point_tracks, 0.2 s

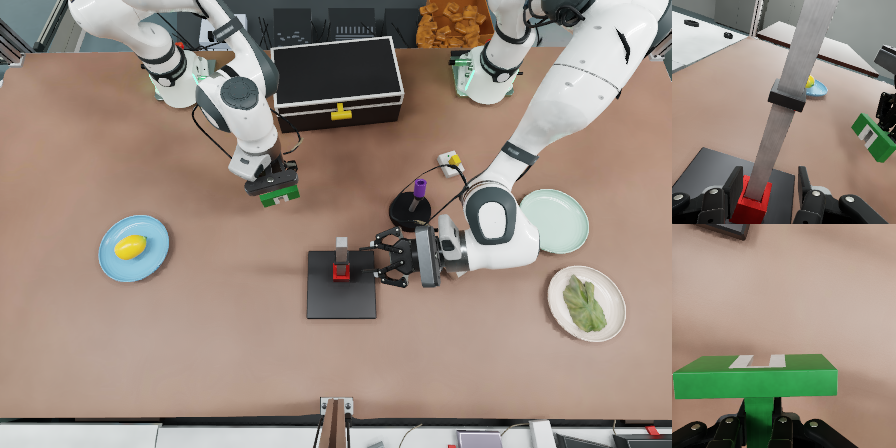R -163 -104 920, 3 39 92, -95 28 -9, 21. L 70 85 783, -92 13 38, -11 -99 6, 50. Camera 943, -1 -33 -94
0: (268.4, 162.7, 0.809)
1: (284.8, 184.9, 0.921)
2: (270.5, 188.9, 0.918)
10: (416.4, 255.2, 0.738)
11: (363.8, 245.2, 0.785)
12: (367.3, 274.5, 0.781)

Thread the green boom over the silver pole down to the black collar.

0: (274.9, 150.8, 0.768)
1: (287.5, 178.8, 0.876)
2: (280.1, 180.6, 0.875)
10: (421.2, 244.4, 0.732)
11: (367.2, 234.5, 0.773)
12: (371.8, 263.3, 0.781)
